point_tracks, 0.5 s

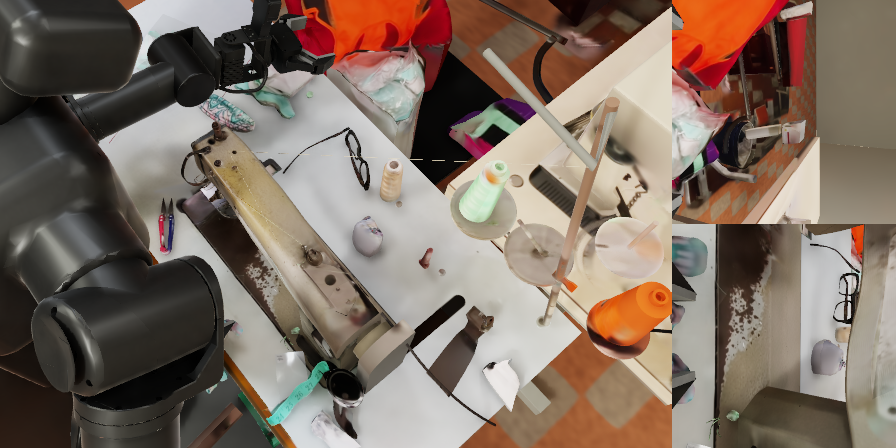R -208 159 1066, 65 -25 72, 64 70 -33, 52. L -22 -369 1212, 84 -32 44, 50 77 -40, 107. Camera 1085, 0 -43 -90
0: (158.7, 341.3, 0.980)
1: (205.8, 299.4, 1.078)
2: (229.4, 330.1, 1.054)
10: (272.0, 50.3, 1.159)
11: (341.2, 59.9, 1.187)
12: (309.8, 18.8, 1.237)

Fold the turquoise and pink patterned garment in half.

0: (158.4, 342.5, 0.981)
1: (207.3, 302.8, 1.077)
2: (227.3, 329.0, 1.056)
